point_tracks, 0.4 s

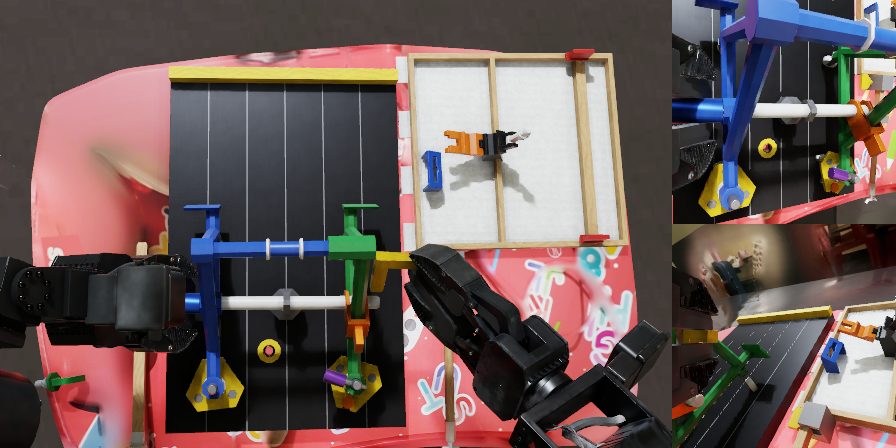R 84 45 711, -56 -60 57, -7 72 69, 12. L -158 83 757, 42 13 90, 1 99 -14, 21. Camera 858, 8 -14 -99
0: (506.2, 356.0, 0.643)
1: (423.8, 258.8, 0.700)
2: (418.9, 280.7, 0.722)
10: (103.6, 300.3, 0.649)
11: (184.7, 323.7, 0.754)
12: (185.5, 284.0, 0.760)

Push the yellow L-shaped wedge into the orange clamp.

0: (498.7, 355.6, 0.643)
1: (415.0, 264.5, 0.706)
2: (413.0, 278.1, 0.720)
10: (103.4, 300.3, 0.649)
11: (184.8, 315.1, 0.755)
12: (185.2, 292.4, 0.759)
